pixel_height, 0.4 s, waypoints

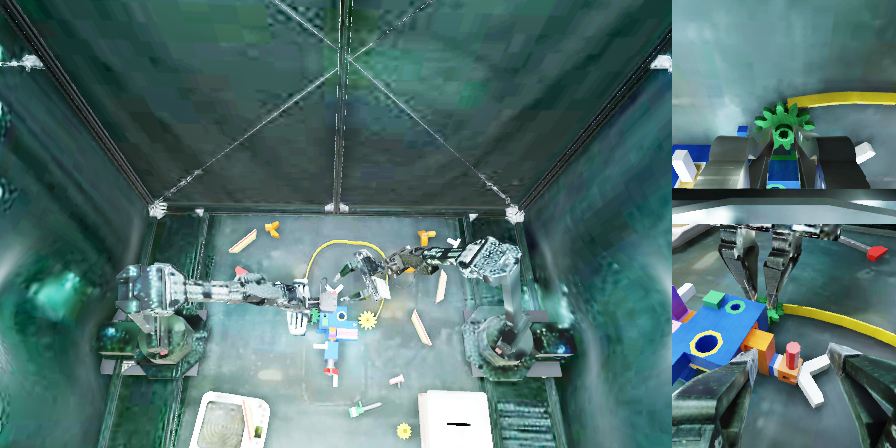R 43 1166 367, -88 34 -33, -36 -1 93, 49. L -52 1193 301, 35 94 0, 2 -1 100, 15. Camera 1231, 2 90 44, 100 -2 0

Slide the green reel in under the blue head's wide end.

R343289065500500500501 L313316037500502501485
